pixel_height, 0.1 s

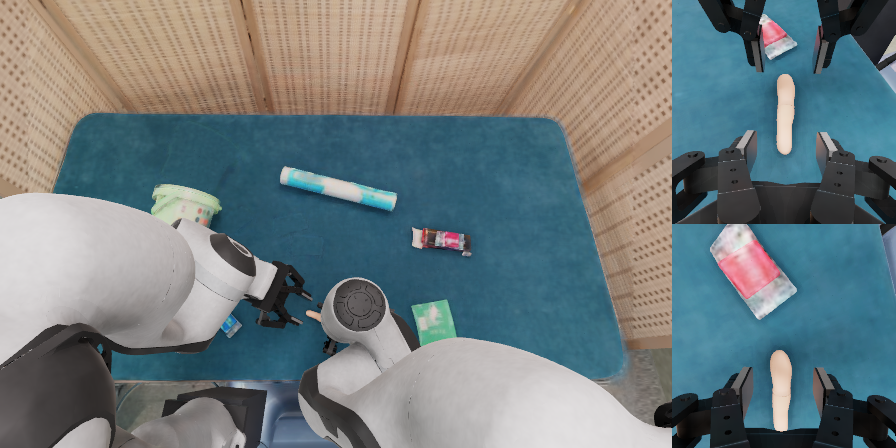R 18 802 84, -6 100 3, -37 0 -93, 45. L -65 807 118, 61 75 -25, -37 0 -93, 45. Camera 856, 2 93 37, 100 -2 0

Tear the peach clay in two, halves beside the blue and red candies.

R337323029500500500496 L308312028500500500496
